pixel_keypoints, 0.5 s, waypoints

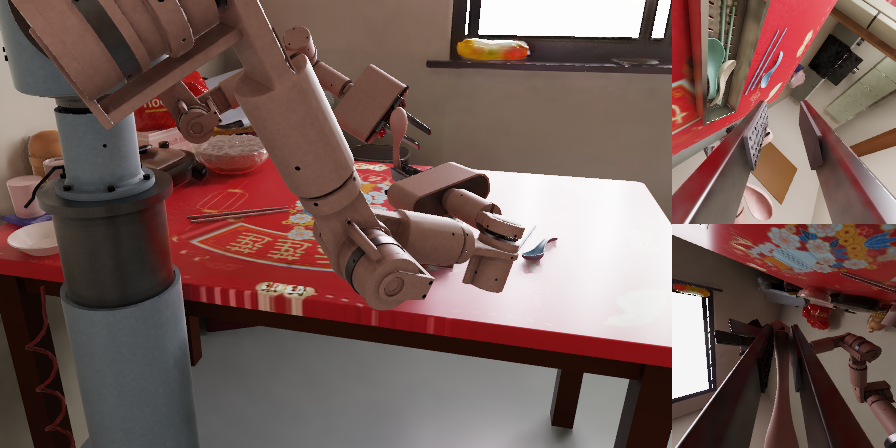R 125 -99 1137, -37 -32 87, -90 35 -25, 15. L 174 -182 1226, 76 56 -34, 60 -80 3, 29. Camera 493, 0 -92 -38

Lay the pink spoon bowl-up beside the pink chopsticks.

R597447500569420499560426502 L515363492561381464541402449
